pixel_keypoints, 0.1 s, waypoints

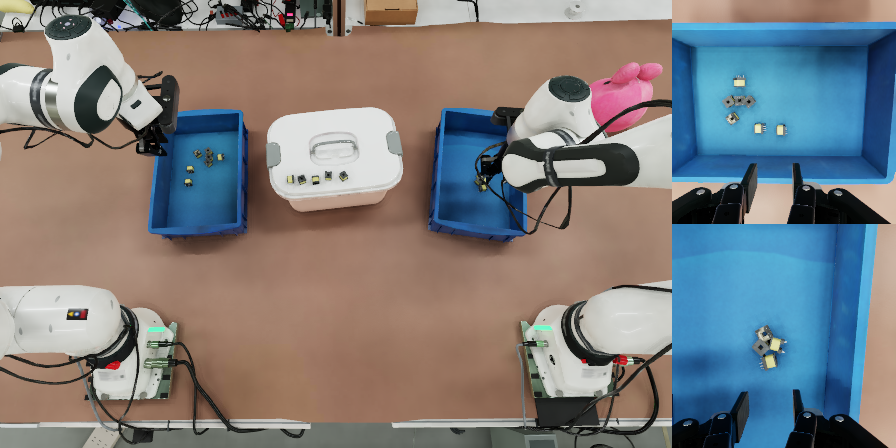R 415 -118 1034, 2 34 94, 100 7 -4, 41. L -414 -185 953, 1 35 93, 6 93 -35, 34. Camera 1040, -1 -35 -94

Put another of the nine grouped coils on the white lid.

R676395504648428503668431504 L303339500326397501328372498
